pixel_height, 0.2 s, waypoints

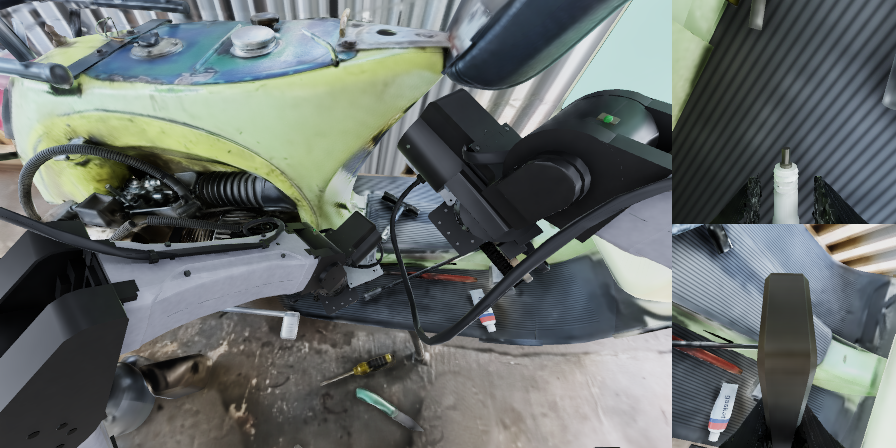R 198 303 258, 36 73 59, 73 -61 31, 11. L -3 535 244, 9 95 28, 45 21 -87, 28. Camera 553, 0 79 61, 100 0 0

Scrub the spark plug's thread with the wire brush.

R471214247492492497489 L334287039501502500499
